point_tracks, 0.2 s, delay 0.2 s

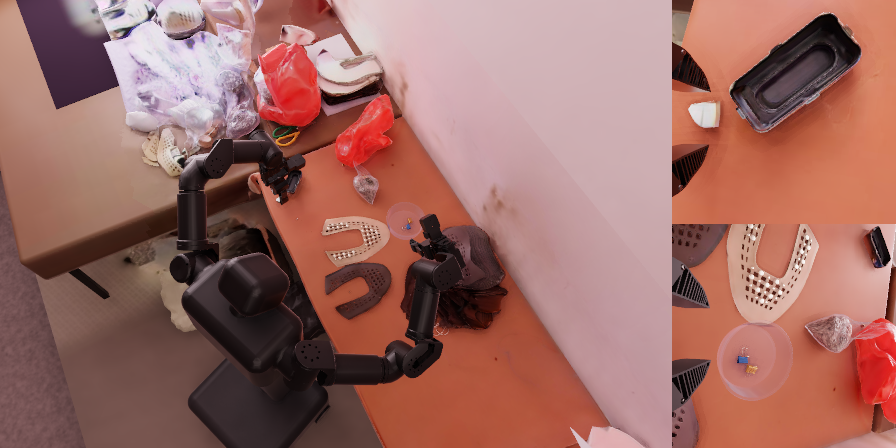R 286 52 1707, -26 -18 95, 87 -47 15, 43. L -224 -107 1980, -1 43 90, 58 74 -34, 45. Camera 1754, 0 -45 -89
0: (435.3, 246.8, 1.593)
1: (411.7, 243.4, 1.702)
2: (427.2, 234.7, 1.712)
10: (276.8, 181.9, 1.872)
11: (284.2, 203.0, 1.969)
12: (275.5, 191.2, 1.991)

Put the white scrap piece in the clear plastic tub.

0: (435.2, 246.7, 1.593)
1: (411.5, 243.5, 1.702)
2: (427.3, 234.6, 1.712)
10: (275.8, 185.3, 1.894)
11: (283.5, 206.2, 1.990)
12: (274.7, 194.5, 2.013)
